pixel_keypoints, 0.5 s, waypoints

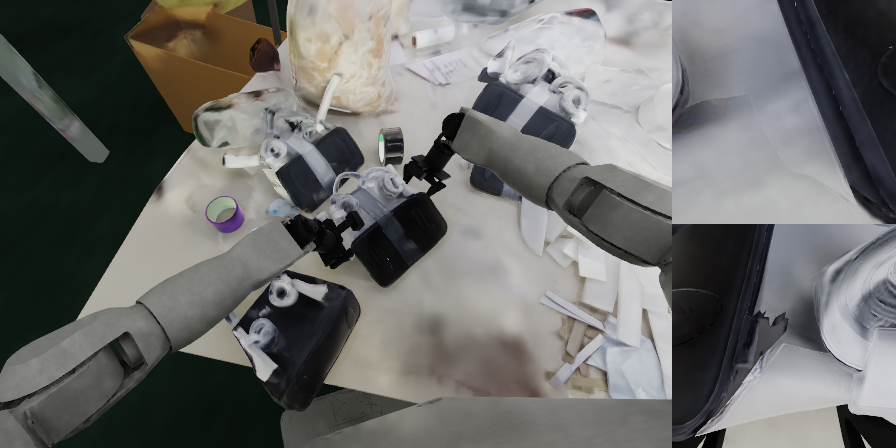R 219 -88 933, -39 72 57, -68 -65 35, 66. L 19 62 887, 48 20 86, 45 78 -43, 68. Base. Head -15 63. Camera 840, 0 -46 -89

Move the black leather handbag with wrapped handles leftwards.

R593405501583474497557444499 L489517495521549494504505496 B500500500
